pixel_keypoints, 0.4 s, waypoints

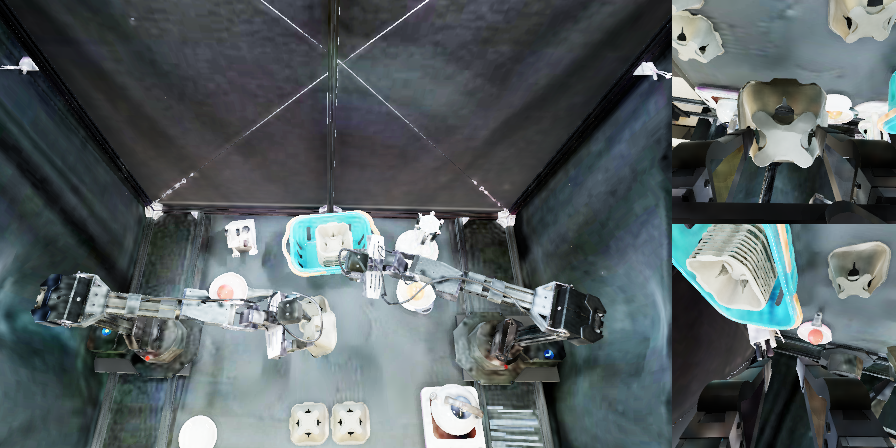R 24 106 1072, -72 4 69, -11 98 -17, 23. L -69 264 1028, 76 30 57, -7 -84 54, 56. Camera 1254, 2 -44 -90

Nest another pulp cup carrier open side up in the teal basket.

R562624507514608460513629456 L418650528468642466467667486
